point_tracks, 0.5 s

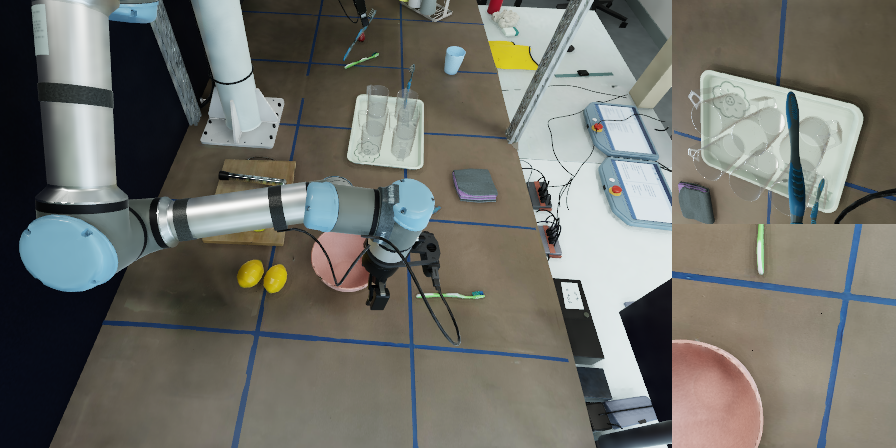R 70 132 842, -13 53 84, 5 85 -53, 88. L 95 -662 1268, 34 78 52, 0 -55 83, 6. Camera 985, 1 -57 -82
0: (381.1, 259.5, 0.742)
1: (366.1, 262.3, 0.871)
2: (370.7, 308.3, 0.814)
10: (353.5, -18.7, 1.206)
11: (364.7, 21.5, 1.279)
12: (365.2, 22.5, 1.258)

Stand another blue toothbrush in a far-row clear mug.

10: (361.0, -3.0, 1.204)
11: (376.3, 35.0, 1.267)
12: (375.5, 36.2, 1.251)
